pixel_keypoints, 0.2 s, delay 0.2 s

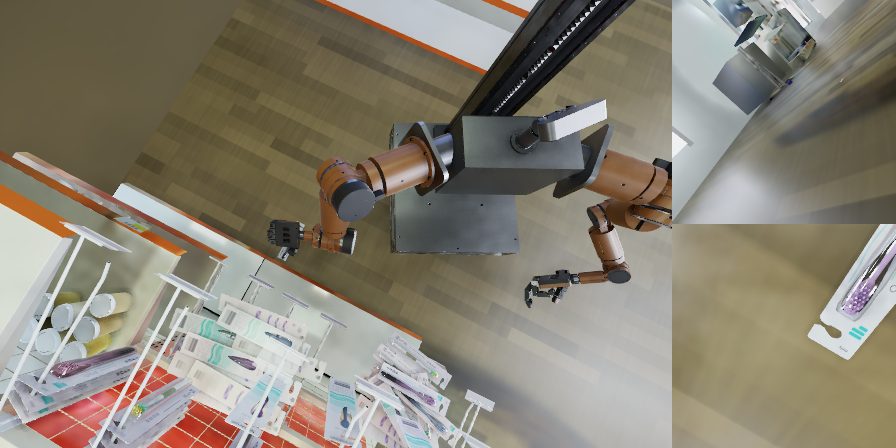R -272 67 1670, 11 -2 99, 78 63 -7, 74, tips -94 -69 153, -120 -145 154, -96 -165 152, -37 -90 44, -19 -109 35. L 1021 379 1500, 26 94 20, -96 26 4, 85, tips -95 67 155, -128 156 153, -104 176 151, -37 91 42, -19 109 35. Base. Head 24 29. Camera 1605, 0 -18 -98

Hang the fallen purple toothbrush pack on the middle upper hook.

R445523505445513504457527505t500499499i505506500m506507500r500500500l500500499 L706583500699619500719613500t500500500i500500500m500500500r500500500l500500501
